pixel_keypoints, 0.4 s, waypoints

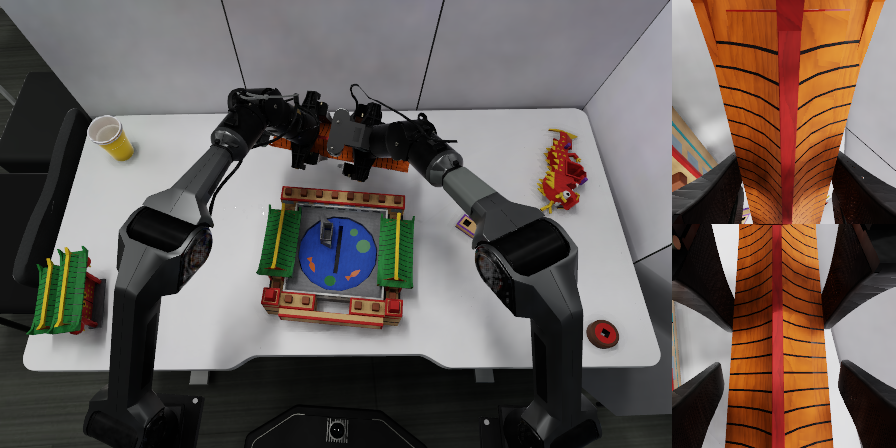R 25 -160 869, -42 -13 90, 21 -98 -4, 85. L -25 -170 876, 45 6 89, 21 -98 -4, 66. Camera 852, -2 -42 -91

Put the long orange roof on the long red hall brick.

R544378500510400498516363501 L456351500490358501485391499
